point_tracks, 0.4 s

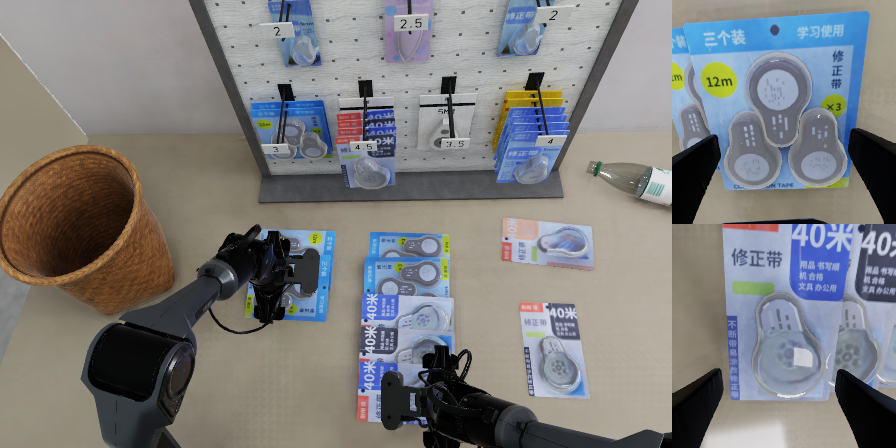R 163 286 833, 4 26 96, 3 -96 26, 89. L -105 113 963, 14 29 95, -6 96 -29, 99. Camera 927, -11 -48 -87
0: (447.3, 403.6, 0.717)
1: (435.7, 433.0, 0.819)
2: (434.6, 363.6, 0.847)
10: (263.6, 270.6, 0.849)
11: (277.9, 315.1, 0.946)
12: (283.5, 253.2, 0.980)

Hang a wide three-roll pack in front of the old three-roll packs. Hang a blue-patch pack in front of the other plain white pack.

0: (443.2, 399.7, 0.739)
1: (436.0, 431.4, 0.837)
2: (435.4, 363.3, 0.868)
10: (268.2, 269.7, 0.870)
11: (280.6, 315.3, 0.963)
12: (286.6, 254.6, 1.001)
